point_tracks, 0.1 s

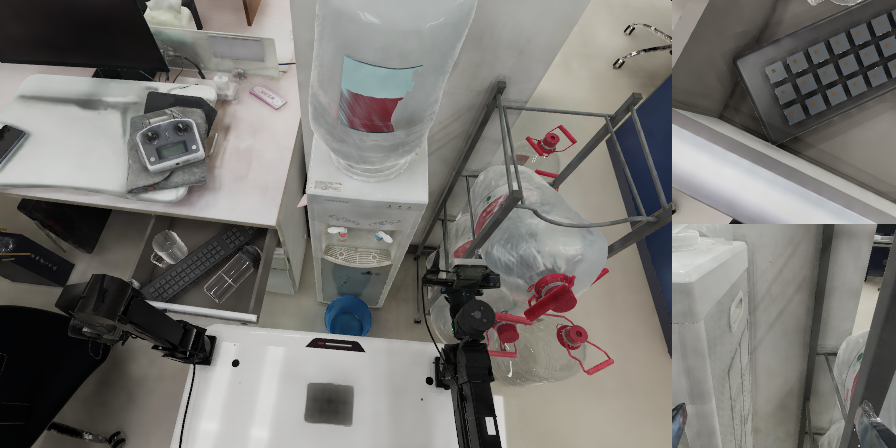R 284 69 873, 8 -85 52, 100 6 -5, 88. L -529 244 1023, -16 -1 99, 96 -22 16, 0. Camera 965, 1 -46 -89
0: (462.5, 303.2, 0.811)
1: (434.2, 252.3, 0.876)
2: (481.1, 255.2, 0.870)
10: (125.4, 325.3, 0.905)
11: (146.4, 312.3, 1.025)
12: (138.8, 314.2, 1.022)

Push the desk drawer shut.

0: (462.5, 303.2, 0.811)
1: (434.2, 252.2, 0.876)
2: (481.1, 255.1, 0.870)
10: (132.4, 313.7, 0.924)
11: (153.1, 296.1, 1.043)
12: (145.8, 297.7, 1.041)
